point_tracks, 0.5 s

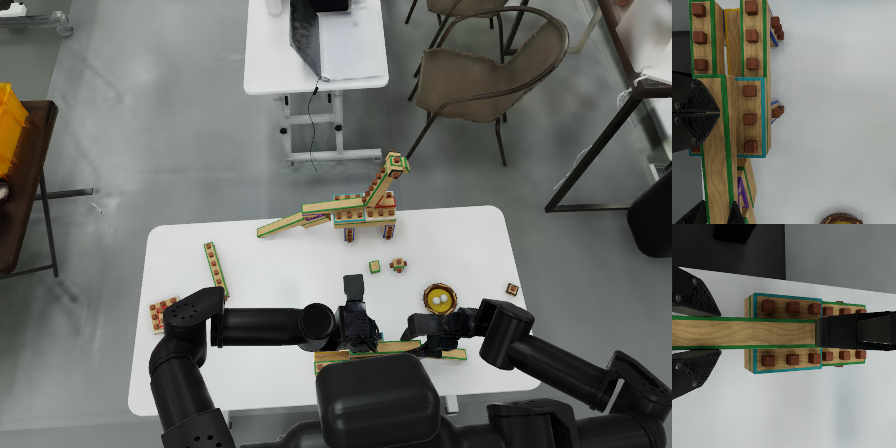R 187 320 1280, -49 42 77, -6 -89 44, 31. L 70 316 1254, 12 44 89, 99 -11 -7, 0. Camera 1464, -1 -45 -89
0: (436.9, 334.8, 1.188)
1: (408.6, 355.7, 1.269)
2: (406.1, 336.1, 1.292)
10: (360.0, 335.8, 1.147)
11: (367.2, 346.4, 1.254)
12: (359.5, 347.1, 1.255)

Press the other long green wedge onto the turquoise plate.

0: (436.9, 334.7, 1.188)
1: (407.8, 349.6, 1.276)
2: (406.8, 342.0, 1.285)
10: (359.3, 336.4, 1.154)
11: (366.3, 346.6, 1.260)
12: (358.6, 347.4, 1.262)
